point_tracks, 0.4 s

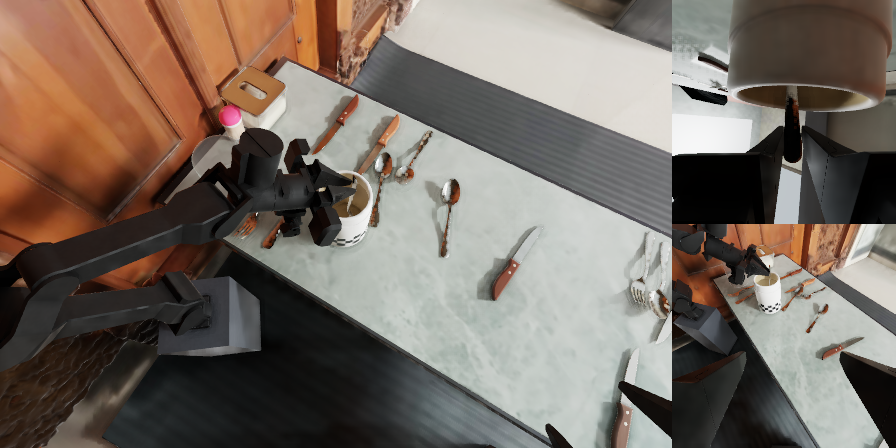R 249 184 328, -32 -41 86, 91 -38 16, 86. L 21 -64 599, 87 -11 49, -34 -83 43, 13. Camera 710, 0 -37 -93
0: (771.8, 577.4, 0.225)
1: (550.7, 442.1, 0.319)
2: (638.1, 390.7, 0.336)
10: (283.8, 191.8, 0.541)
11: (344.8, 180.5, 0.607)
12: (351.4, 195.1, 0.592)

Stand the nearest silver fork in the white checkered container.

0: (772.0, 577.4, 0.225)
1: (550.7, 442.1, 0.319)
2: (638.1, 390.7, 0.336)
10: (283.8, 191.6, 0.542)
11: (342.6, 176.0, 0.612)
12: (353.5, 200.1, 0.589)
